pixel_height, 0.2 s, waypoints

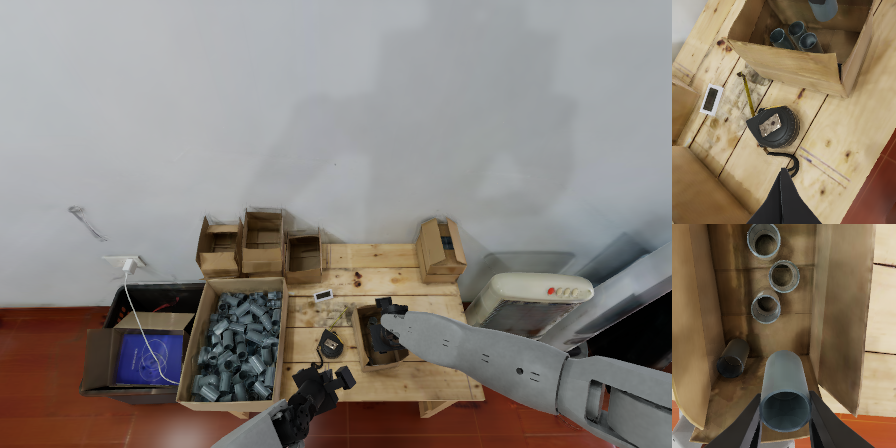R 152 939 289, 4 99 10, 99 -6 14, 27. L -14 896 202, 35 70 62, 50 42 -76, 0. Base. Camera 1084, 1 80 60, 100 -1 0

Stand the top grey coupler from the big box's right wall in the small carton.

R389341141502501499490 L328372188500500500500 B500500500
